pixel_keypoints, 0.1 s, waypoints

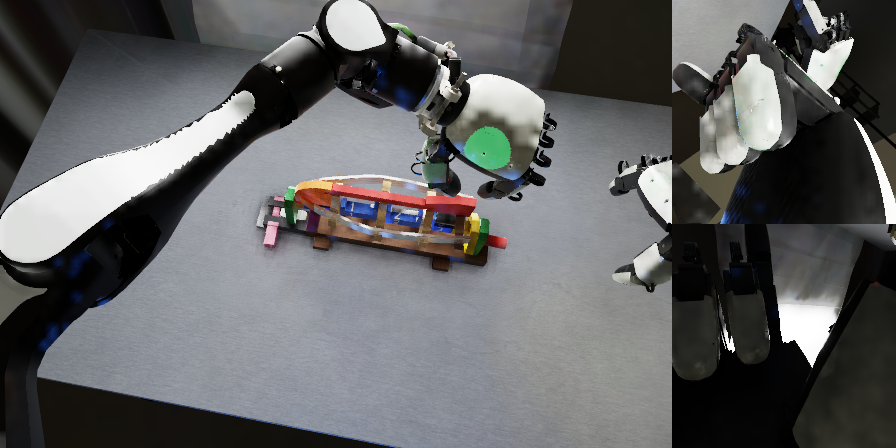R 361 5 665, -49 16 86, -9 97 -24, 90, tips 35 133 69, 38 18 82, 24 77 -1, 40 74 -13, 55 71 -26. L 157 -40 626, 2 68 73, 97 16 -17, 18, tips 21 -93 81, 22 -51 86, 15 -74 14, 32 -73 3, 49 -72 -7. Camera 750, 0 -40 -92

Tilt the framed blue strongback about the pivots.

R877479498784442499788573498t500499500i500501500r500500500l500500500 L655313482647446487629443483t501508497i500493497r500500500
